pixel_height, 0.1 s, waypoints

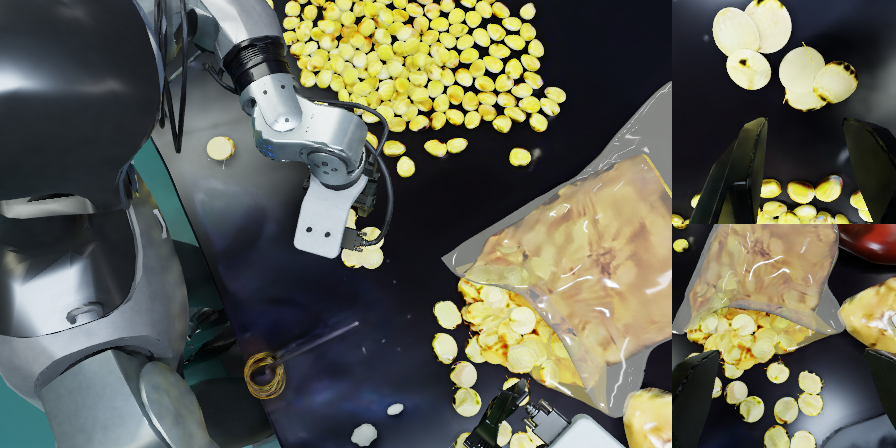R 195 522 -9, 56 59 58, 72 0 -70, 82. L 10 648 246, 6 100 0, -95 6 31, 42. Camera 704, 0 95 32, 100 0 0

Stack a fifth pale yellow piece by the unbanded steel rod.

R559425182 L333209045501565497499
